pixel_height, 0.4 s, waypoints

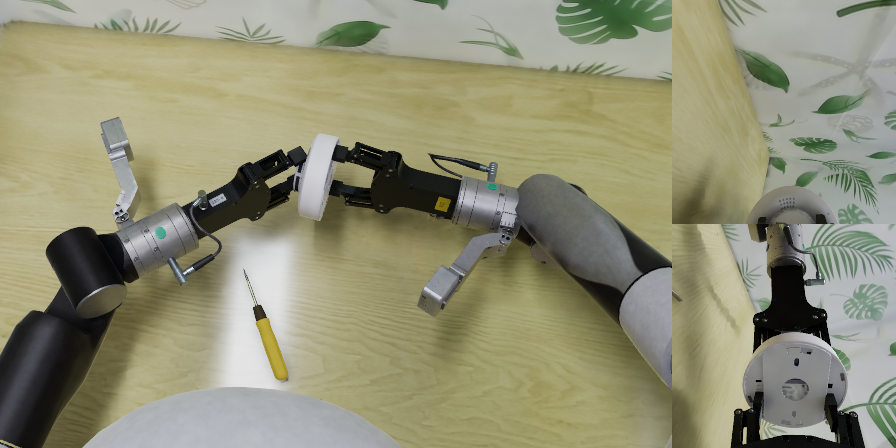R 7 988 351, -97 -1 24, 8 -96 28, 58. L -49 983 352, 84 15 51, 5 -98 20, 47. Camera 1105, 0 96 28, 100 0 0

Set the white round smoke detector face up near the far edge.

R342173117500500501464 L294173122500501498456
